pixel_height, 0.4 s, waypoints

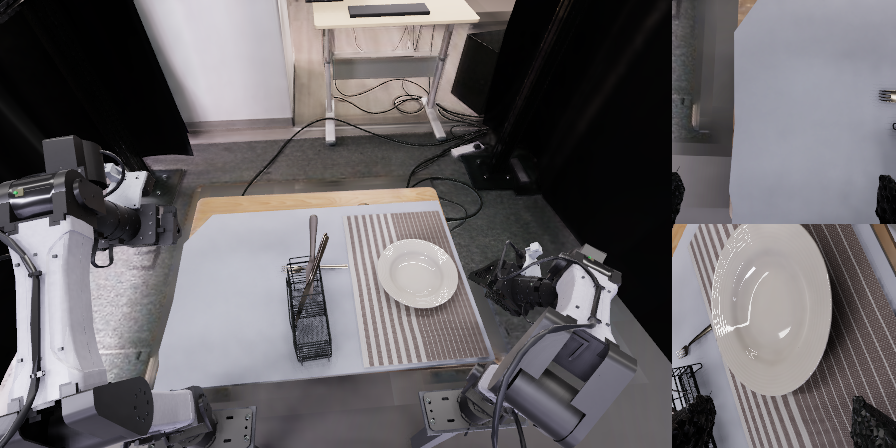R 321 675 370, -48 71 51, 67 68 -30, 67. L -346 494 380, -3 88 48, 100 -2 9, 94. Camera 815, -1 78 63, 100 1 0

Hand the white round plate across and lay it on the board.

R475301085507514539489
